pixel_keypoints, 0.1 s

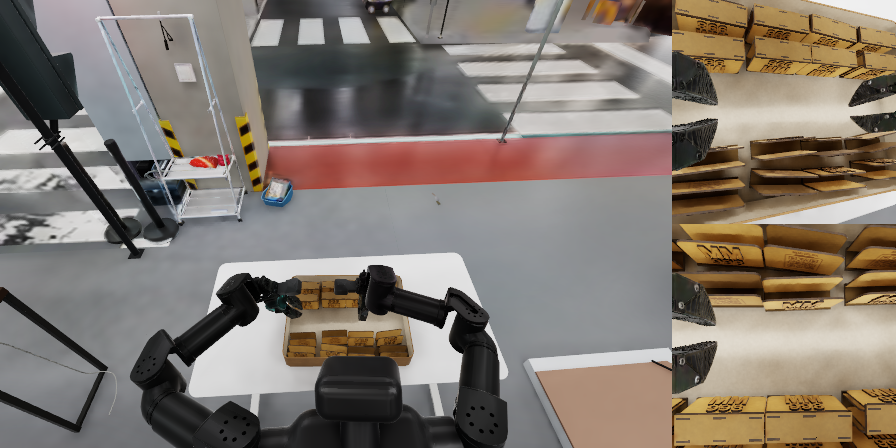R 95 353 1219, -13 68 72, 0 -72 69, 16. L -136 325 1175, 48 51 71, 0 81 -58, 14. Camera 1249, -1 -69 -72

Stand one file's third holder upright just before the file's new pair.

R531624484524652488525642481 L445613500464638497464621503
